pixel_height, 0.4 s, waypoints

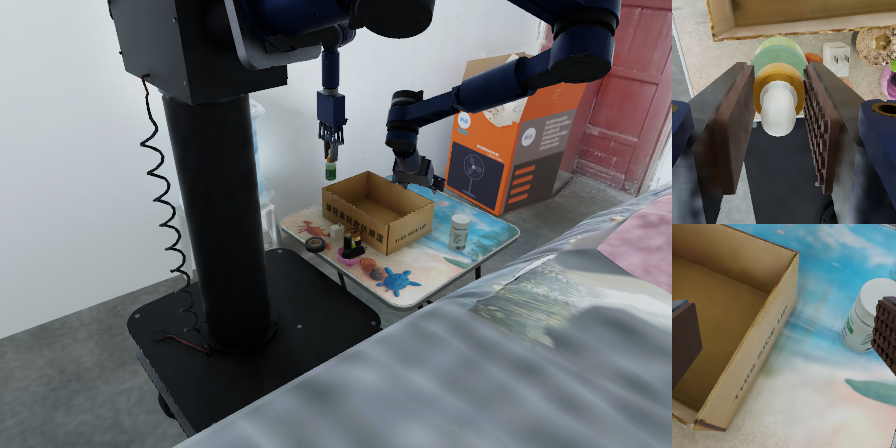R 221 562 1086, 28 67 68, 92 0 -38, 69. L -15 545 1259, 0 100 -1, 58 -1 -81, 20. Camera 786, 0 53 85, 100 0 0

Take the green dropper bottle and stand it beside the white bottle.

R389156306500497501493 L367139324501449500488
